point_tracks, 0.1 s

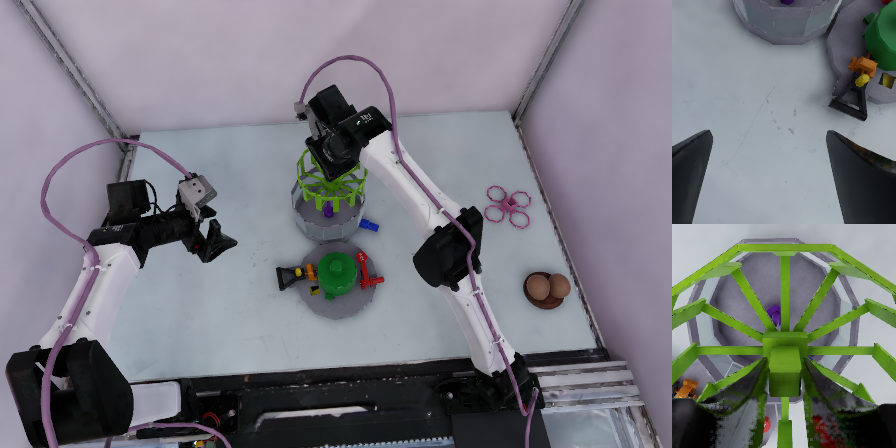R -10 -115 929, -29 5 95, 80 -53 27, 20. L -240 4 858, 70 -22 68, 61 69 -39, 83. Camera 923, -1 -49 -87
0: (348.6, 162.5, 0.814)
1: (324.3, 177.2, 0.923)
2: (338.6, 168.4, 0.934)
10: (164.4, 240.3, 0.776)
11: (233.4, 243.5, 0.838)
12: (209.0, 209.4, 0.878)

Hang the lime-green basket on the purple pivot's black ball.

0: (342.4, 167.5, 0.830)
1: (321.5, 181.8, 0.940)
2: (330.9, 175.6, 0.948)
10: (164.5, 240.3, 0.776)
11: (233.6, 243.7, 0.837)
12: (209.0, 209.3, 0.878)
